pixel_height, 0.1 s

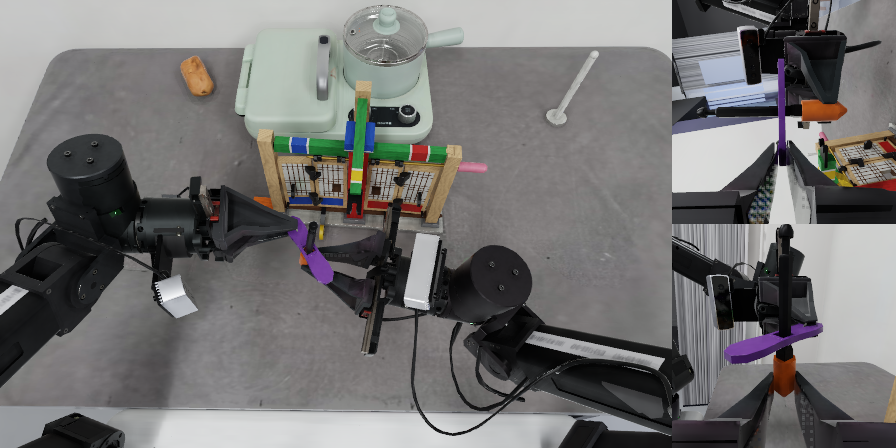R -26 460 210, -97 -13 19, 20 -7 98, 16. L -54 418 232, 99 10 4, -10 99 11, 4. Camera 702, 0 87 49, 100 0 0

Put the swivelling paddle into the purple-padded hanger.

R314262242500500500484 L286226282500500500496
